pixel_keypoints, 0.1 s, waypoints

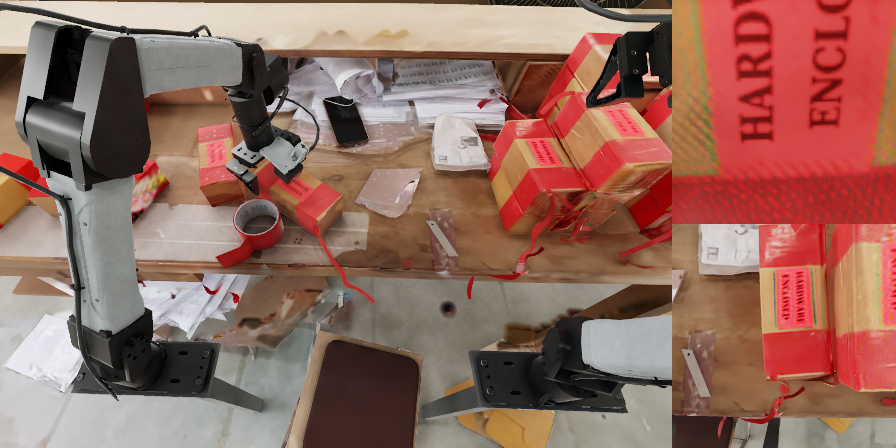R 368 -155 387, 1 12 99, 100 1 -1, 98. L -136 -104 676, 8 60 80, -62 66 -43, 98. Camera 553, -1 -56 -83

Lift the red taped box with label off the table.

L421360505424446518449414491
